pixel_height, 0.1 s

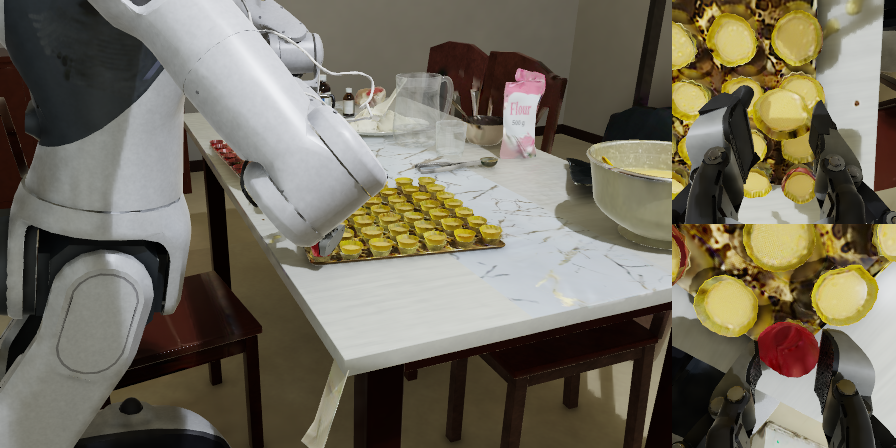R -26 415 954, 20 94 28, 82 -1 -57, 40. L -64 371 1153, 7 94 -32, -98 0 -22, 36. Camera 450, 0 37 93, 100 0 0

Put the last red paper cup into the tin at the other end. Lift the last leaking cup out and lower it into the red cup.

R321245033500500501496 L303182079500500500497
